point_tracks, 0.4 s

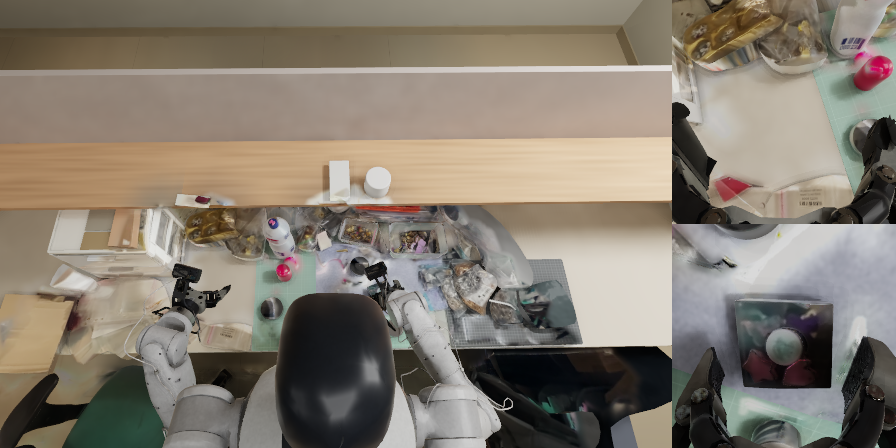R 158 235 1327, -18 -2 98, 92 -36 16, 102. L -376 167 1145, 18 -51 84, 97 23 -7, 120. Camera 1343, 1 -39 -92
0: (393.5, 300.3, 1.209)
1: (366.1, 299.7, 1.317)
2: (398.0, 285.8, 1.337)
10: (188.3, 308.7, 1.045)
11: (231.2, 286.1, 1.141)
12: (186.2, 274.9, 1.150)

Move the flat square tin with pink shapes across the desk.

0: (393.0, 300.8, 1.222)
1: (371.2, 298.1, 1.334)
2: (392.4, 288.8, 1.347)
